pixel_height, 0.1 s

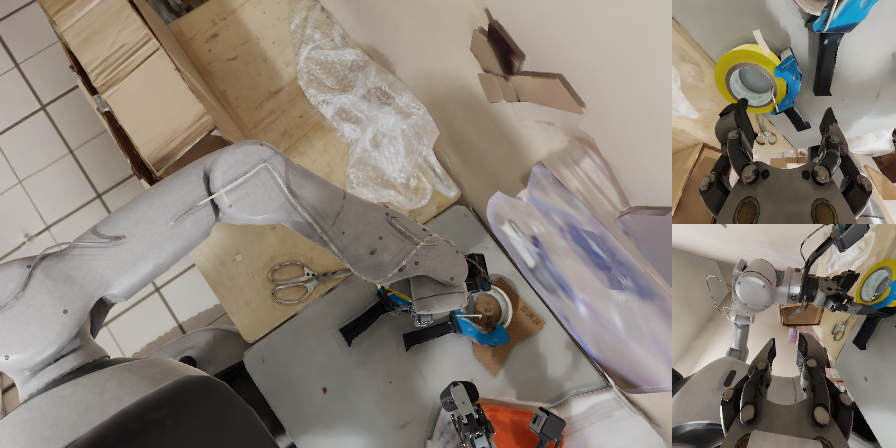R 184 925 -50, -36 0 93, 13 99 5, 29. L 149 1101 105, 1 100 -2, 16 -2 -99, 91. Camera 1208, 0 98 22, 100 0 0

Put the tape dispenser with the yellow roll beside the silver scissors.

R460390284500501500501 L417295102502501501499
